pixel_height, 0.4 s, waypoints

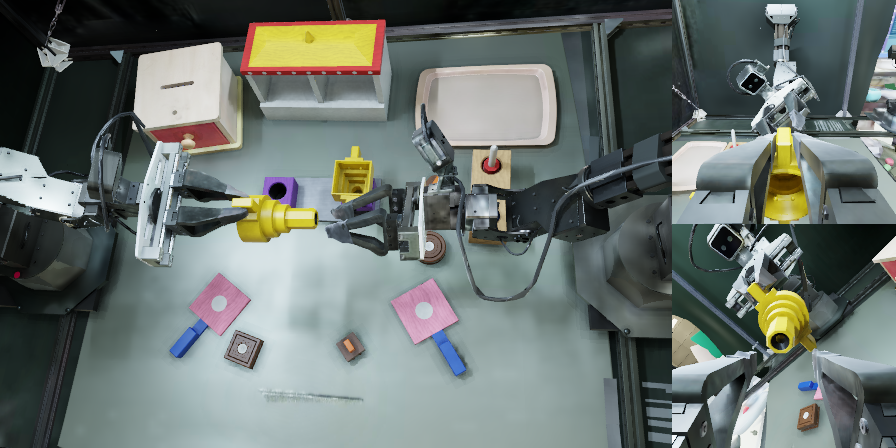R -118 641 244, -100 -1 6, 4 71 70, 40. L -225 590 254, 100 -3 -8, -8 -1 -100, 12. Camera 854, -17 92 35, 98 18 0

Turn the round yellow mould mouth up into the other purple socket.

R355222211500500499501 L235177256470487532488
